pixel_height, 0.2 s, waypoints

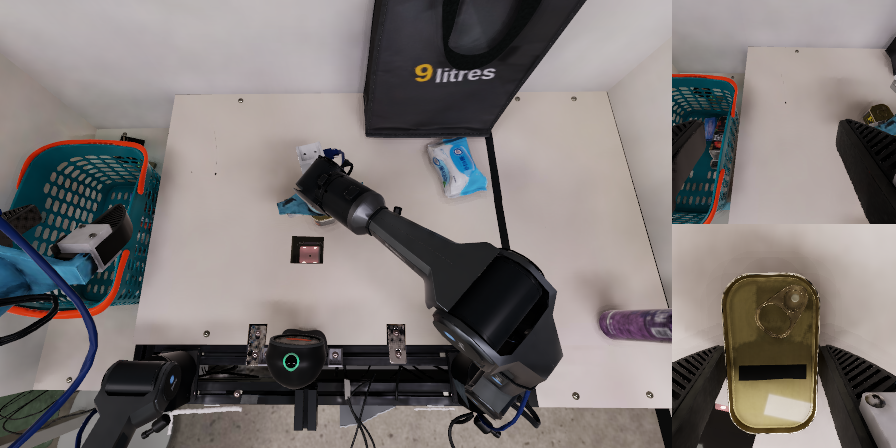R -37 647 239, -6 97 24, 97 0 26, 67. L -316 357 118, 2 63 78, 100 -2 -1, 95. Camera 827, -1 96 29, 100 1 0

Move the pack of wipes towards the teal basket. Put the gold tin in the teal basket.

R322205190499500500501 L083216465498501499500
